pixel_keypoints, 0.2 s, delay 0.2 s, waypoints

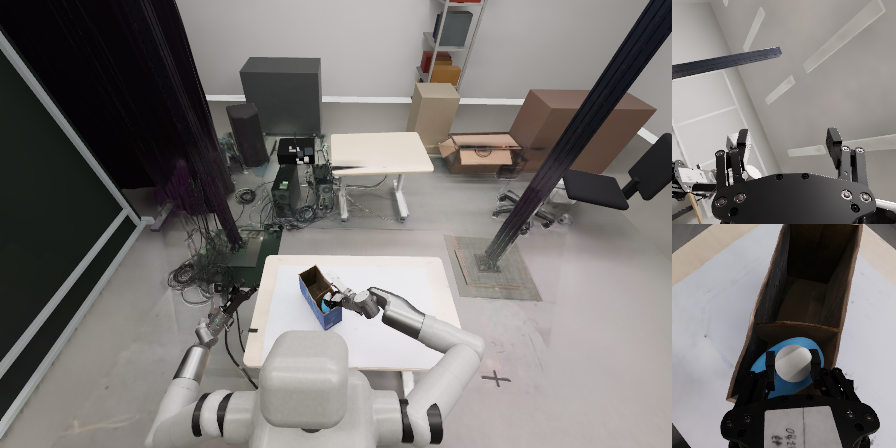R -27 308 1154, -54 12 84, 66 -56 50, 31. L -326 225 1035, 63 -78 -3, -42 -30 -86, 69. Camera 1249, 1 -68 -73

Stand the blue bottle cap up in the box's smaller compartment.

R510616502491613509494609495 L394626499404588494422592504
